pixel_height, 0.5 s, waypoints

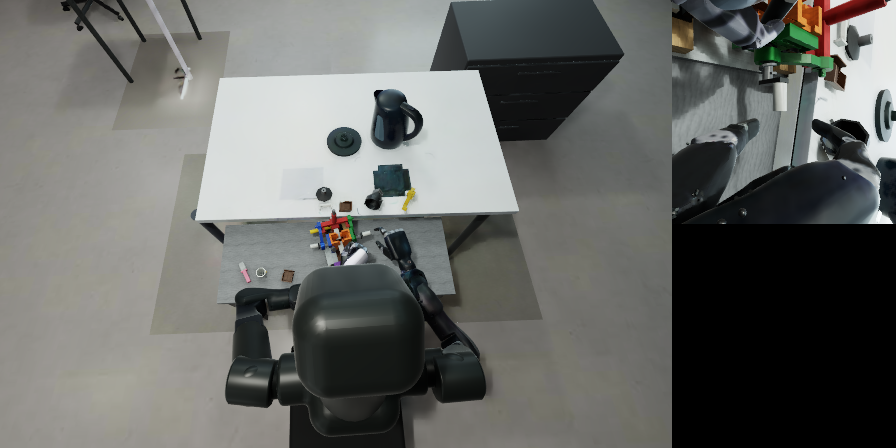R 131 1049 406, -53 62 58, -17 -74 65, 42, tips -1 94 169, -4 157 182, -10 98 117, -31 99 119, -48 100 120. L 44 1053 380, -22 27 94, 97 4 22, 13, tips -6 115 156, -7 156 166, 8 110 110, 33 113 109, 41 114 111. Camera 1092, -1 92 40, 100 2 0

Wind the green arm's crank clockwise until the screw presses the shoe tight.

R377237043500500500498t500500500i500500500 L353244037500501499487t500499500i500500500
